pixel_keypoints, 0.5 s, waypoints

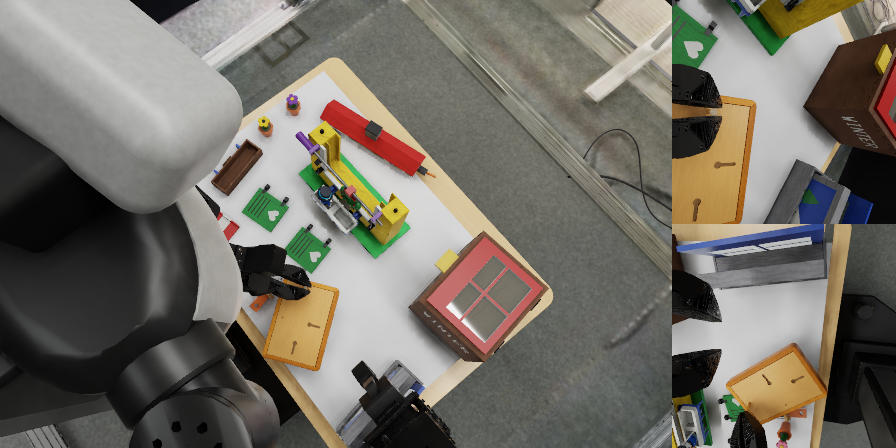R 57 266 895, -18 -7 98, -66 -73 -17, 27. L -61 129 1029, 66 33 67, -17 94 -29, 6. Camera 1142, 0 -25 -97

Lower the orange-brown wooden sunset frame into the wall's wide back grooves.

R562735492538693490523664474 L401532476444586465448573464
